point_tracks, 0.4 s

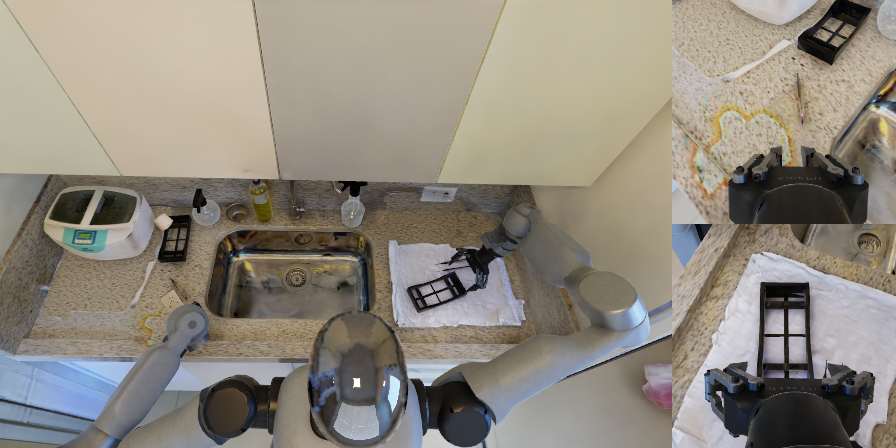R 388 178 1225, -42 61 67, -33 -79 51, 101. L -463 269 1167, -38 9 92, 76 -53 37, 25. Camera 1183, 2 -55 -83
0: (481.3, 258.8, 1.145)
1: (465.7, 295.9, 1.194)
2: (447.2, 263.5, 1.256)
10: (186.1, 316.5, 1.056)
11: (191.9, 307.0, 1.175)
12: (178.7, 316.0, 1.158)

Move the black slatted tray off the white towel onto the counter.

0: (480.6, 259.9, 1.141)
1: (465.1, 297.2, 1.191)
2: (446.4, 264.3, 1.253)
10: (186.1, 316.5, 1.056)
11: (191.7, 307.1, 1.175)
12: (178.7, 315.9, 1.158)
